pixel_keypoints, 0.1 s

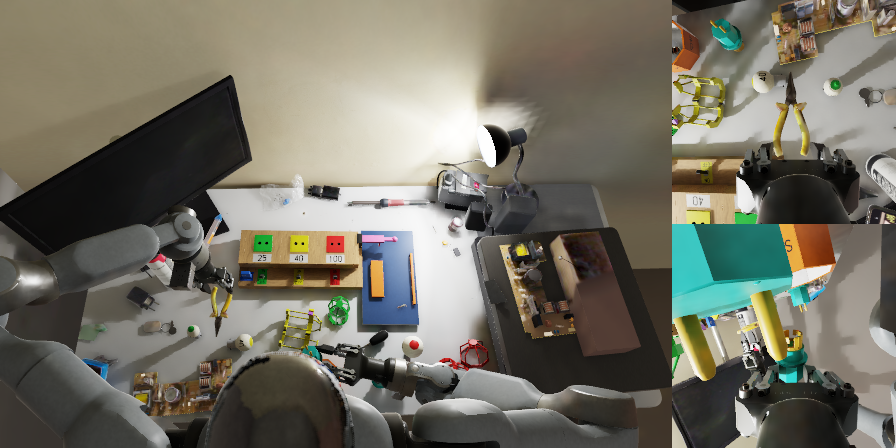R -58 303 1136, -98 -21 4, -18 72 -67, 34. L -294 174 1255, 11 52 85, -99 0 13, 55. Camera 1305, 2 -44 -90

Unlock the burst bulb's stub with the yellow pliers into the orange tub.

R526713499476690489474701509 L367559524373595515386593523
